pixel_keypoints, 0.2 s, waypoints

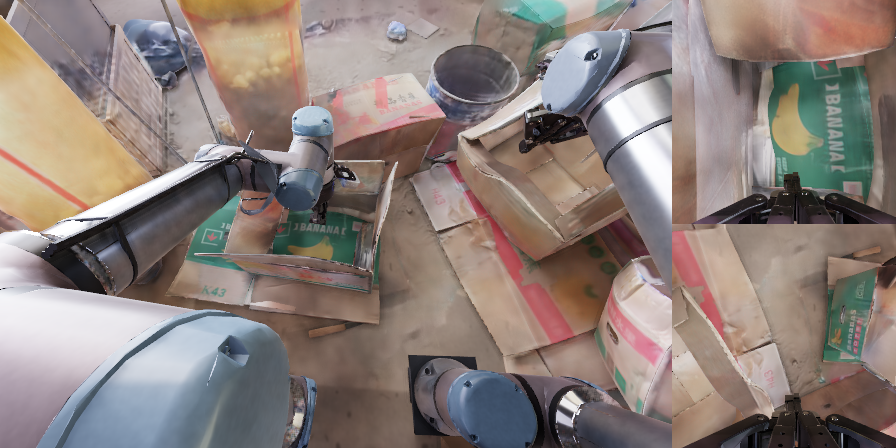R 384 -159 554, -13 28 95, -99 -11 -10, 0. L -38 -10 755, 2 58 81, 19 -80 57, 0. Camera 945, -1 -42 -91

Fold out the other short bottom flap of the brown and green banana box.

R747321501692384500685382501 L481453516482494511480499518
